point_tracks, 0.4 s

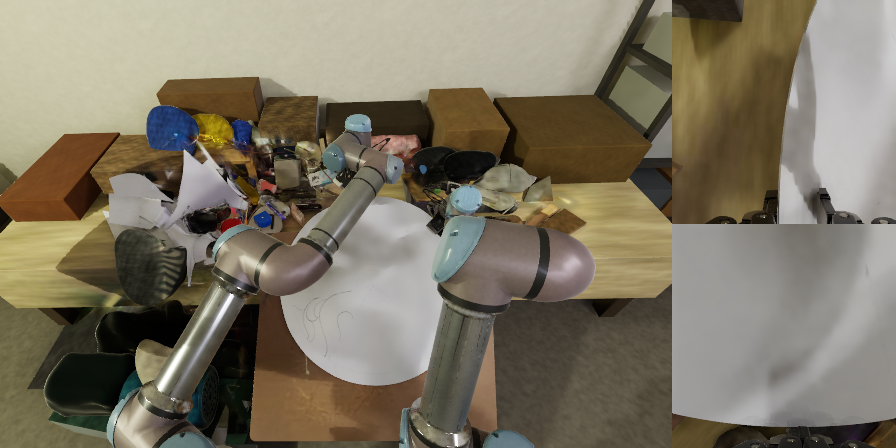R 358 -19 1214, 3 15 99, -70 -70 13, 0. L 92 -81 1225, 8 70 71, 6 70 -71, 29. Camera 1304, -3 -70 -72
0: (446.6, 212.4, 1.095)
1: (439.0, 220.7, 1.213)
2: (434.8, 216.8, 1.215)
10: (360.6, 174.4, 1.140)
11: (362.5, 206.0, 1.207)
12: (360.9, 196.9, 1.242)

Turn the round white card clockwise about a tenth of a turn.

0: (447.1, 213.1, 1.096)
1: (439.4, 221.5, 1.213)
2: (435.2, 217.5, 1.216)
10: (360.7, 173.7, 1.140)
11: (362.0, 202.5, 1.218)
12: (361.4, 198.8, 1.232)
